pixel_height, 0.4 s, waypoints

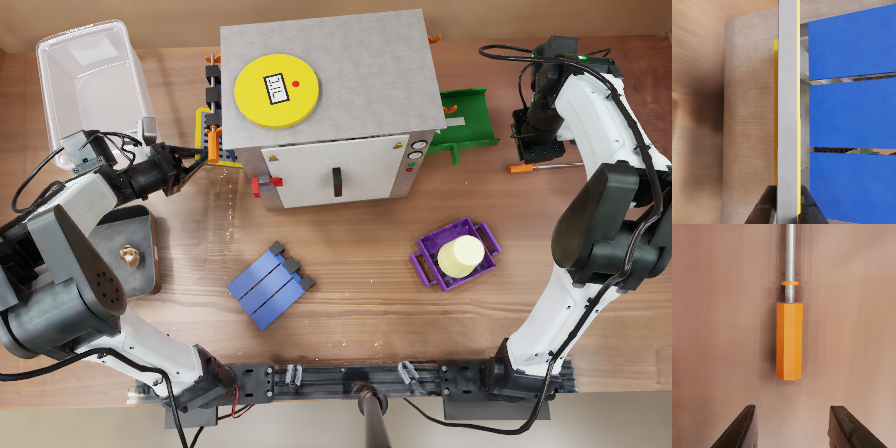R 374 695 362, 25 97 3, 11 0 -99, 28. L -261 672 346, 73 37 57, 42 -90 4, 7. Camera 783, -1 96 30, 100 1 0

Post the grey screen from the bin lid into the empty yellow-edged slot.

R528153088500500500501 L210157109499500499493
